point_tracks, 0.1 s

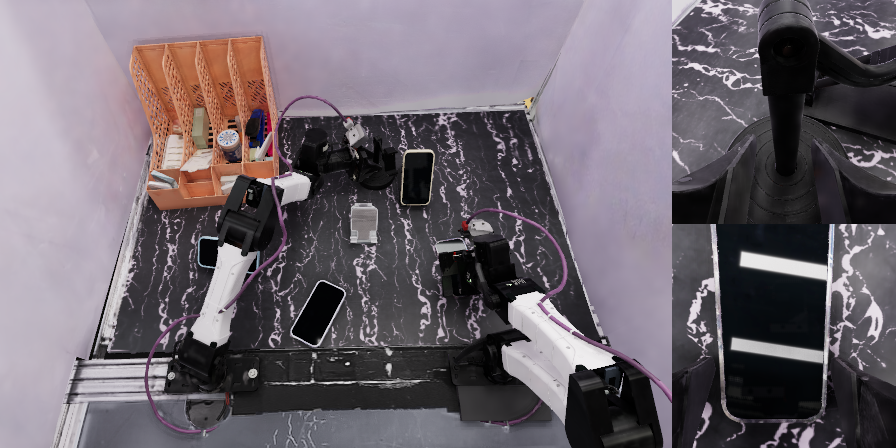R 301 126 1005, -9 -16 98, 98 -17 7, 88. L 107 -171 1138, 94 -24 25, 33 81 -48, 43. Camera 957, -3 -50 -86
0: (484.6, 293.0, 0.887)
1: (440.5, 281.1, 1.001)
2: (484.2, 273.0, 1.008)
10: (333.7, 169.7, 1.108)
11: (380.0, 169.3, 1.123)
12: (371.3, 152.1, 1.153)

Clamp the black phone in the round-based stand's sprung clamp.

0: (485.0, 296.8, 0.889)
1: (449.8, 284.8, 1.006)
2: (477.6, 280.1, 1.010)
10: (333.7, 169.7, 1.108)
11: (377.0, 163.4, 1.133)
12: (374.2, 157.9, 1.143)
